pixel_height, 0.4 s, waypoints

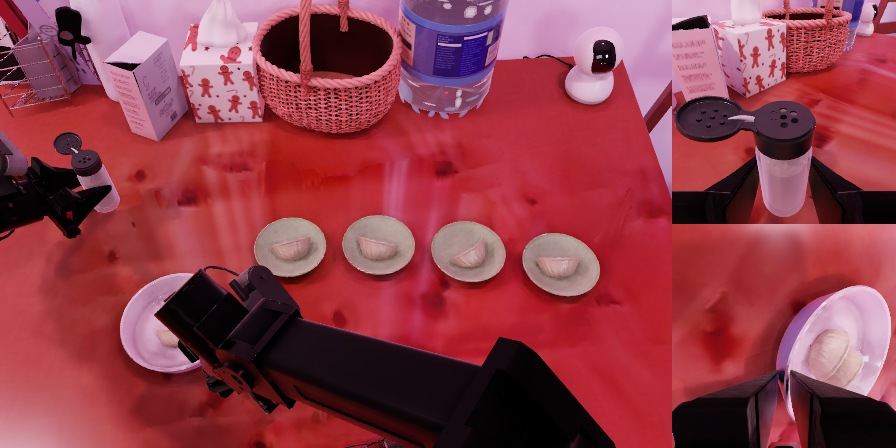R -177 682 323, -39 83 39, -62 -55 56, 10. L -358 632 563, 67 35 65, 70 -1 -72, 38. Camera 708, -3 79 61, 100 3 0

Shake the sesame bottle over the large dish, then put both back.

R210355026500500500490 L105198043501503500462
